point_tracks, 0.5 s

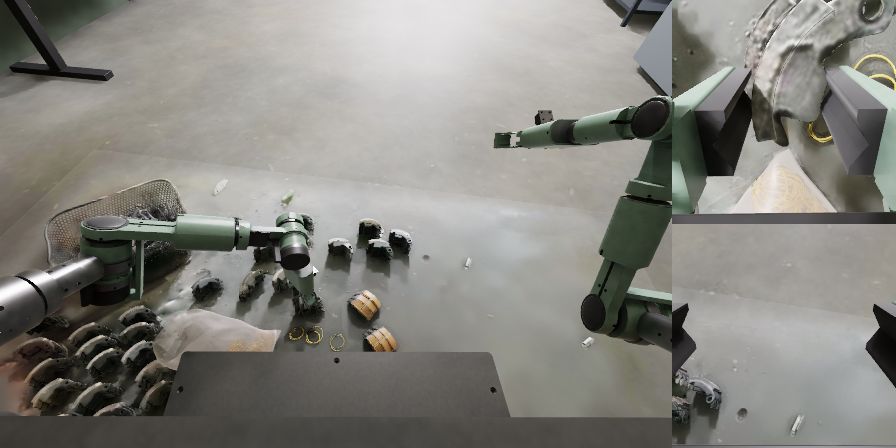R 422 -190 756, -2 -15 99, 100 0 2, 75. L -97 210 908, -1 63 77, 68 57 -46, 34. Base. Camera 928, 0 -64 -77
0: (549.0, 137.4, 0.637)
1: (494.6, 143.3, 0.755)
2: (534.6, 143.4, 0.756)
10: (298.3, 276.6, 0.815)
11: (307.8, 304.5, 0.896)
12: (295.9, 291.6, 0.921)
base: (0.000, 0.000, 0.000)

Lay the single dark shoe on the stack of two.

0: (548.9, 137.4, 0.637)
1: (494.5, 143.4, 0.755)
2: (534.5, 143.4, 0.757)
10: (296.9, 275.9, 0.825)
11: (304.9, 301.9, 0.908)
12: (296.2, 292.4, 0.927)
base: (0.000, 0.000, 0.001)
